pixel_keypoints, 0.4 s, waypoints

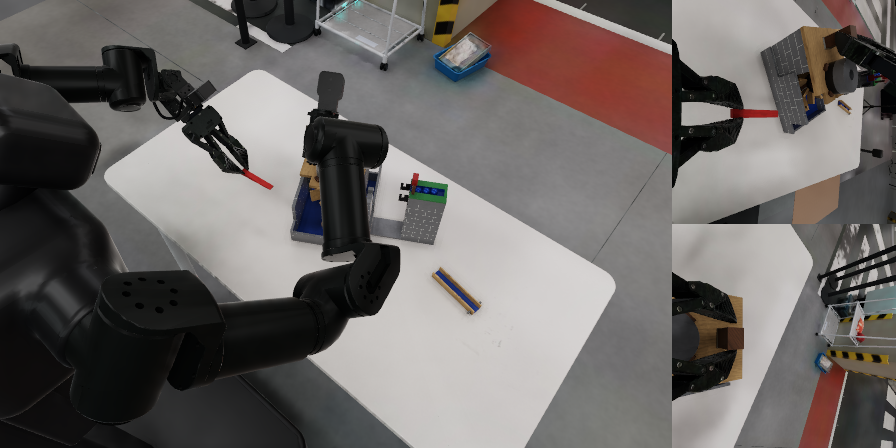R 4 -201 1111, 14 -18 97, 98 16 -11, 40. L -229 -134 1156, 62 71 33, -54 69 -48, 13. Camera 976, -1 -56 -83

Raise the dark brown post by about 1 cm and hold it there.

R495374500491373500514377501 L367345449403406456409397451
